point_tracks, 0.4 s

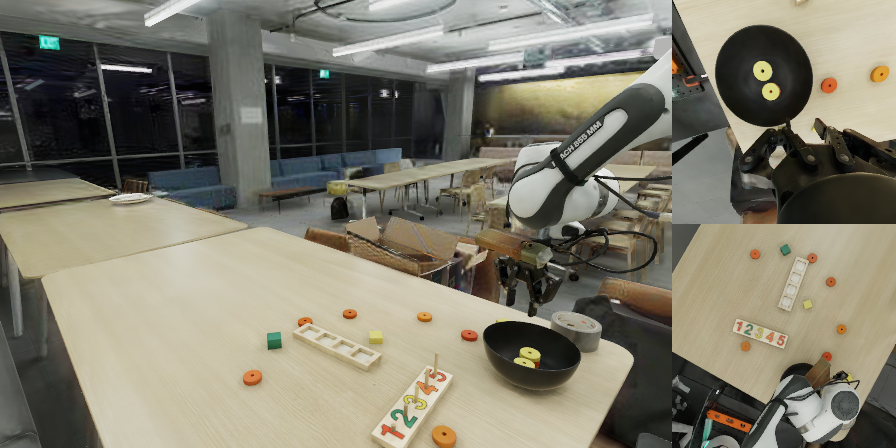R 400 178 806, 2 96 29, -51 -24 83, 44. Camera 485, -2 -97 -26
0: (528.3, 254.7, 0.771)
1: (535.4, 313.1, 0.779)
2: (507.9, 300.5, 0.832)

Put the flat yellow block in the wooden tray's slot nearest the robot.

0: (516.0, 253.5, 0.834)
1: (521.2, 308.8, 0.834)
2: (500.7, 296.6, 0.894)
